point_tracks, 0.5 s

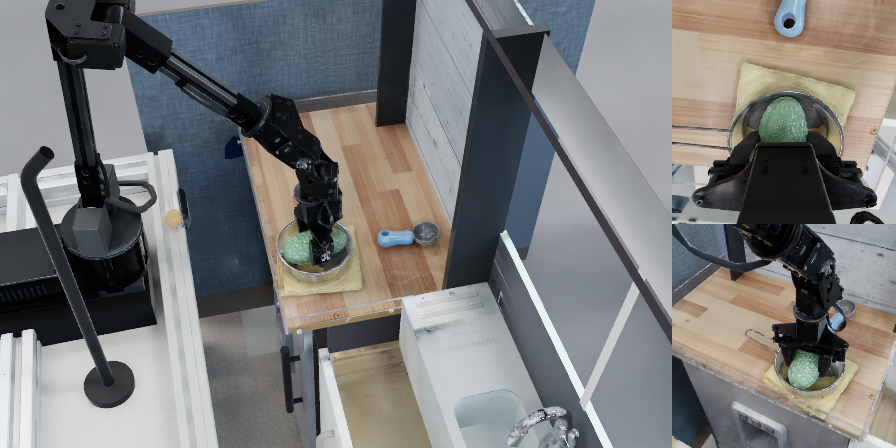R -29 26 1028, 1 67 74, 33 70 -64, 39. Camera 814, 0 -67 -75
0: (309.7, 176.8, 0.939)
1: (306.1, 227.9, 1.046)
2: (320.7, 261.0, 1.009)

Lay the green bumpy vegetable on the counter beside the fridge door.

0: (307.1, 139.1, 0.910)
1: (307.7, 199.5, 1.013)
2: (319.6, 224.8, 0.983)
